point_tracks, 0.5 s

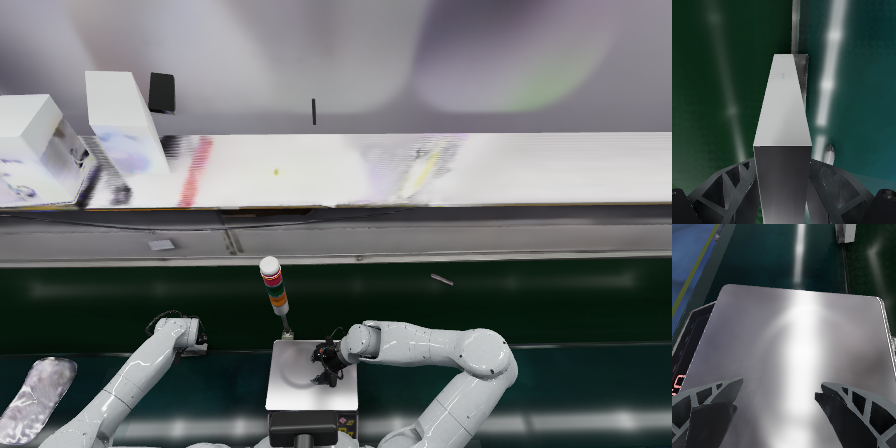R -69 470 1027, -65 55 52, -9 -74 67, 58. L -536 410 1097, -37 43 82, 2 89 -45, 22. Camera 1235, 1 -67 -74
0: (338.9, 357.3, 0.964)
1: (315.3, 382.7, 1.001)
2: (314.1, 357.6, 1.052)
10: (179.2, 338.3, 0.998)
11: (179.3, 349.5, 1.087)
12: (181.7, 336.6, 1.106)

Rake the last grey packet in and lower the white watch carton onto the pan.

0: (338.9, 357.3, 0.964)
1: (315.3, 382.5, 1.001)
2: (314.1, 357.7, 1.052)
10: (176.4, 349.4, 0.978)
11: (177.4, 357.3, 1.071)
12: (178.7, 351.0, 1.081)
